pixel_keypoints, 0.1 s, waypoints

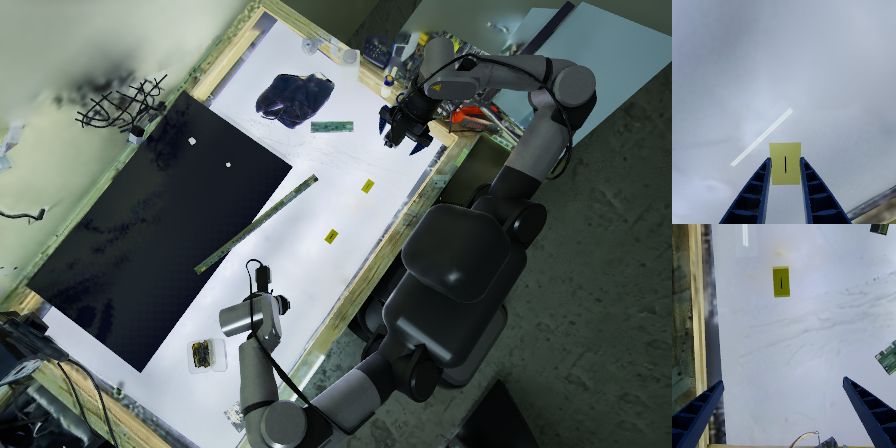R 176 -238 1024, -18 37 91, -81 -59 8, 101. L -189 249 1078, 0 13 99, 99 -16 2, 24. Camera 1114, 0 -13 -99

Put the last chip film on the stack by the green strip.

R576337500579396500543359500 L431629498443621498432624498
